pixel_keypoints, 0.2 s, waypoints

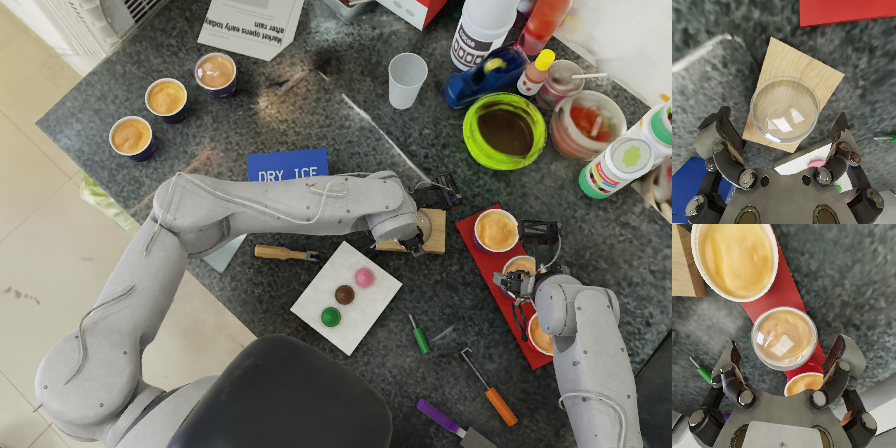R 367 102 1107, 1 -12 99, 100 3 -1, 118. L 153 8 1180, 29 15 95, 36 90 -25, 119. Camera 1174, 0 -26 -97

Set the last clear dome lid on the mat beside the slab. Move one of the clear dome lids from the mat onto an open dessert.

R711602501656578501721580501 L563492501586546502562465500
